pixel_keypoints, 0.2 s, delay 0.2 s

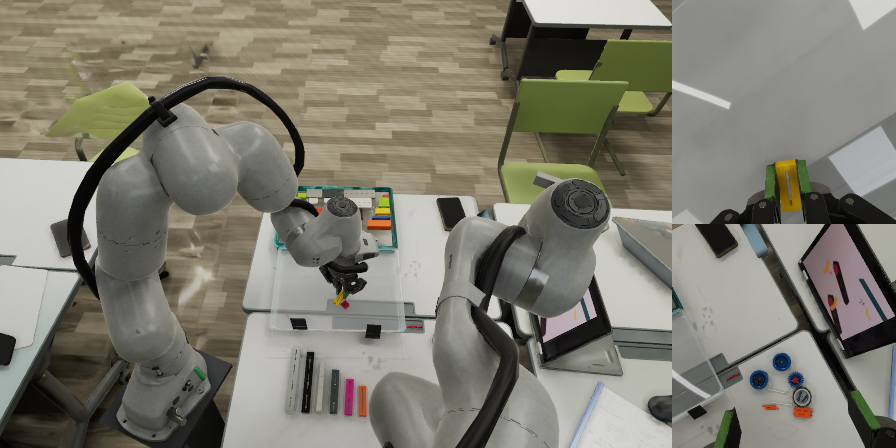R 355 65 908, 16 27 95, 92 30 -24, 87. L 18 186 1306, 1 66 75, 86 38 -35, 18. Camera 1109, 0 -68 -74

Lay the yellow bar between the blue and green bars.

R700529500656537501716565499 L506559495509600498504597493
